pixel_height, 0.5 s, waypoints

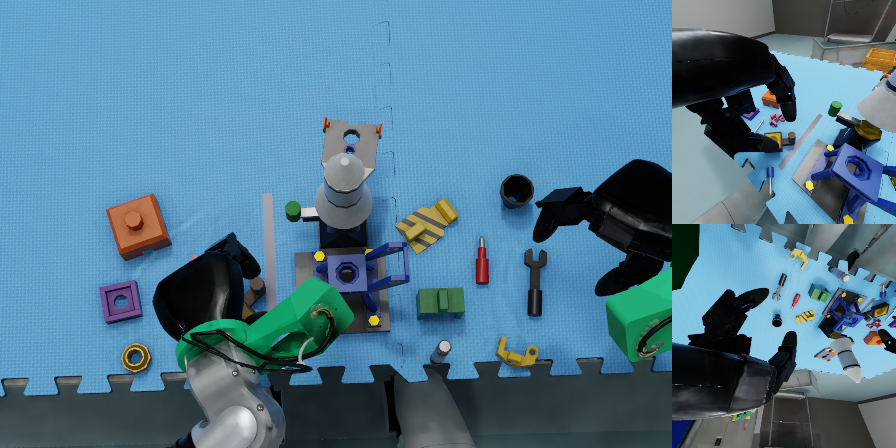R 221 850 223, -33 93 -18, -77 -16 61, 61, tips -5 47 136, -8 118 134, -43 38 56. L -83 937 209, 23 96 13, 24 8 -97, 35, tips 9 -65 134, 8 -104 135, -37 -38 67. Camera 1040, 0 96 29, 100 0 0

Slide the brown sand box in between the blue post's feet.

R572259190500500500498t500500500i500500500 L244282077500483489498t500499500i500501500
